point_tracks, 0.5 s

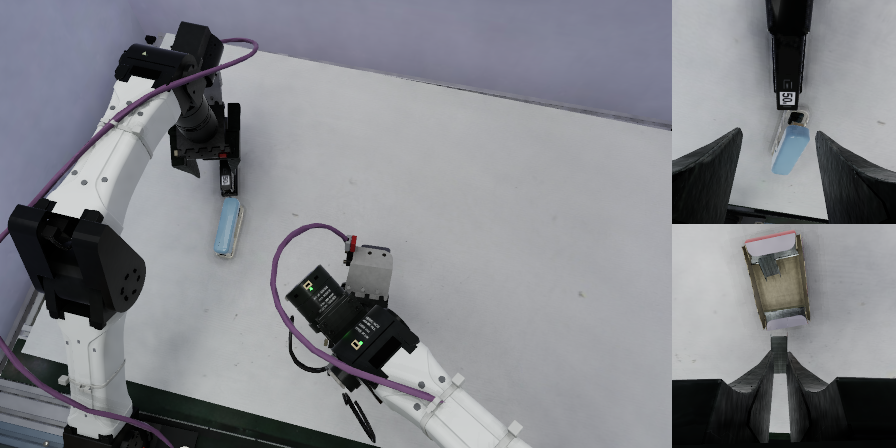R 31 170 687, 6 -3 100, 99 14 -5, 12. L -214 -101 758, -3 19 98, 99 -9 5, 59. Camera 763, 0 -35 -94
0: (354.3, 355.5, 0.568)
1: (345.8, 328.7, 0.688)
2: (365.4, 331.7, 0.686)
10: (195.2, 140.3, 0.640)
11: (237.5, 164.7, 0.760)
12: (192.0, 168.3, 0.756)

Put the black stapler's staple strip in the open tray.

0: (364.4, 337.9, 0.579)
1: (349.5, 304.0, 0.696)
2: (366.2, 303.2, 0.696)
10: (192.6, 138.5, 0.622)
11: (237.6, 161.7, 0.742)
12: (191.2, 165.4, 0.739)
